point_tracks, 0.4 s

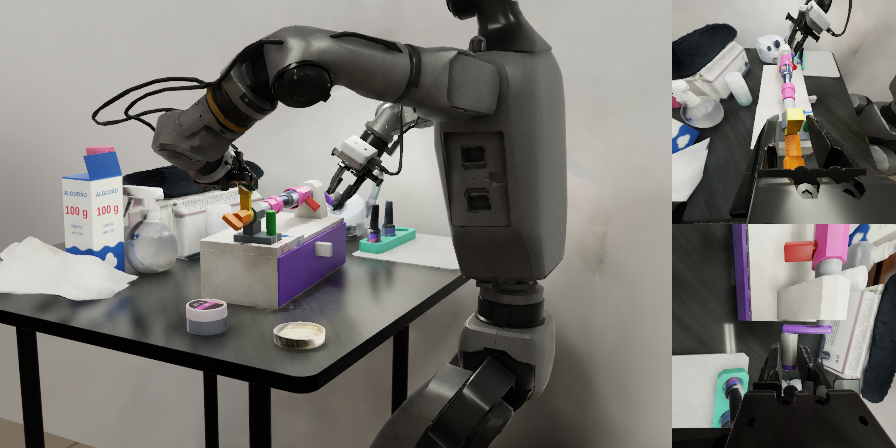R -5 -39 1343, -57 82 7, -80 -57 18, 16. L -127 -54 1075, 33 28 90, 93 9 -36, 29. Camera 340, 1 -98 -21
0: (373.4, 142.9, 1.334)
1: (341.5, 207.3, 1.339)
2: (324.5, 195.2, 1.346)
10: (199.7, 152.3, 0.967)
11: (258.4, 185.2, 1.066)
12: (226.8, 182.8, 1.084)

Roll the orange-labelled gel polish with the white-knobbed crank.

0: (363.5, 113.6, 1.331)
1: (329.9, 177.3, 1.337)
2: (314.5, 166.2, 1.343)
10: (199.7, 152.1, 0.967)
11: (258.7, 185.1, 1.066)
12: (226.4, 182.7, 1.084)
